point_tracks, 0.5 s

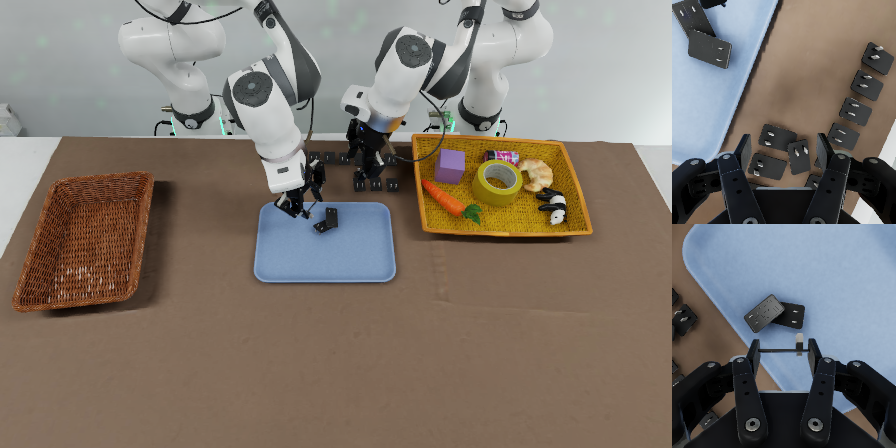R -57 -40 1001, 24 52 82, -60 74 -30, 50. L 50 -139 1070, -26 49 83, -39 -84 38, 64. Camera 868, 2 -58 -81
0: (294.1, 173.6, 0.903)
1: (320.4, 195.0, 1.012)
2: (301.4, 217.6, 0.991)
10: (372.7, 133.8, 0.970)
11: (349.7, 153.1, 1.086)
12: (363.8, 180.6, 1.054)

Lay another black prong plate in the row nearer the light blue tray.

0: (285.5, 161.2, 0.891)
1: (315.2, 180.8, 0.994)
2: (309.0, 192.2, 0.990)
10: (386.6, 135.9, 0.968)
11: (348.1, 146.9, 1.065)
12: (368.7, 175.1, 1.066)
